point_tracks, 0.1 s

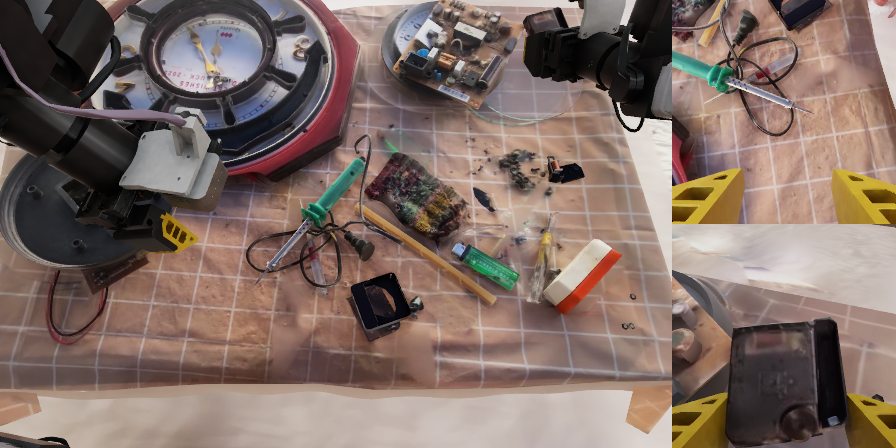R 314 -265 682, -21 -54 82, 97 -21 11, 54. L -140 -11 466, 53 45 71, -23 89 -40, 44. Camera 556, -2 -43 -90
0: (610.8, 61.9, 0.584)
1: (530.3, 44.8, 0.678)
2: (577.6, 36.0, 0.686)
10: (82.8, 142.6, 0.380)
11: (182.9, 242.2, 0.453)
12: (205.3, 184.7, 0.479)

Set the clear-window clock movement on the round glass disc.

0: (602.7, 67.6, 0.603)
1: (532.0, 49.0, 0.700)
2: (572.1, 42.4, 0.705)
10: (86.2, 148.1, 0.387)
11: (182.8, 247.3, 0.459)
12: (205.2, 191.7, 0.485)
